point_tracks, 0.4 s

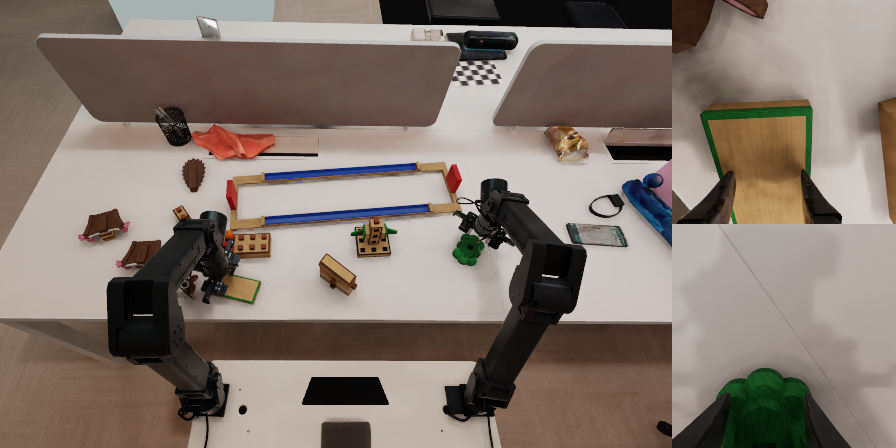R 410 35 1028, 17 30 94, 80 51 -31, 43. L -286 152 939, -2 53 85, 23 -82 52, 43. Camera 915, 2 -53 -85
0: (487.9, 223.3, 0.915)
1: (468.3, 230.4, 1.038)
2: (488.7, 241.8, 1.018)
10: (215.2, 261.7, 0.837)
11: (231.7, 271.1, 0.955)
12: (222.6, 292.7, 0.923)

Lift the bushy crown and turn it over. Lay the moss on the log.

0: (486.7, 224.8, 0.904)
1: (457.5, 229.7, 1.031)
2: (492.5, 249.0, 1.001)
10: (214.4, 261.5, 0.832)
11: (234.3, 263.6, 0.962)
12: (218.4, 300.9, 0.906)
